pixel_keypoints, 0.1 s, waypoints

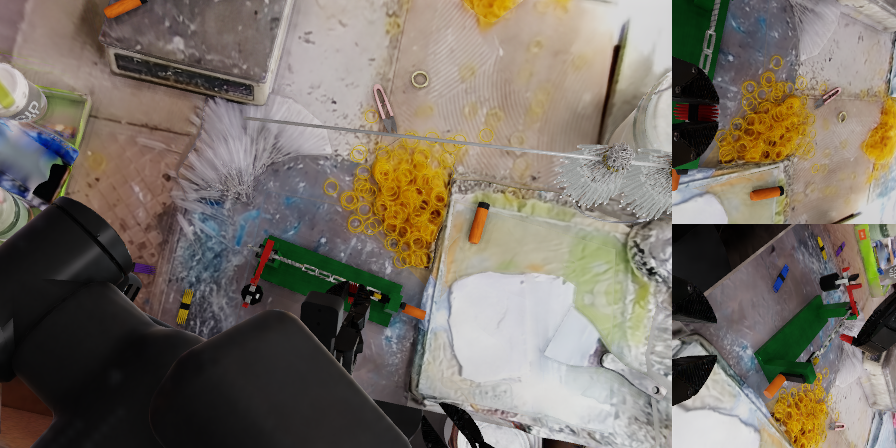R 163 312 1082, -48 -56 67, 81 -58 9, 29. L 25 108 1046, 28 -51 81, 96 20 -20, 16. Camera 1229, 0 -16 -99

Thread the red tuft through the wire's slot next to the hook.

R647869500587802500613772500 L500661538527580526516573521
